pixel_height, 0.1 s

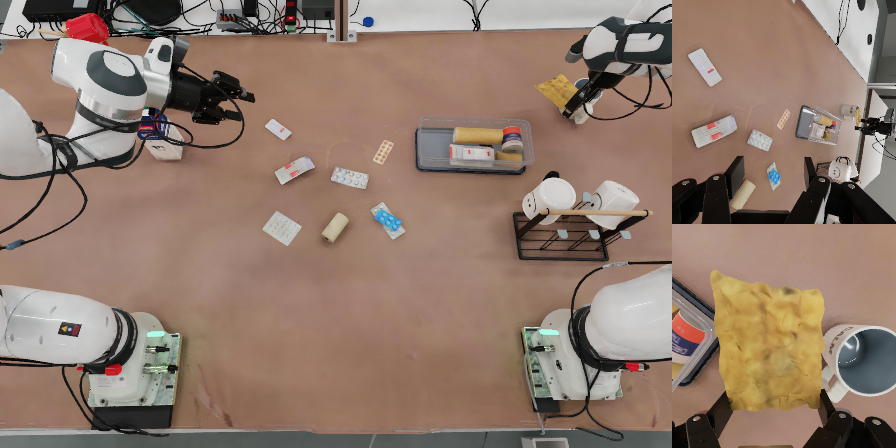R 635 911 682, -2 100 0, 79 2 61, 82. L -220 749 569, 74 64 21, 61 -77 18, 62. Camera 1038, -2 93 36, 100 2 0

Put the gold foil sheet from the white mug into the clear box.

R568112131500479498460 L244107289500500500499
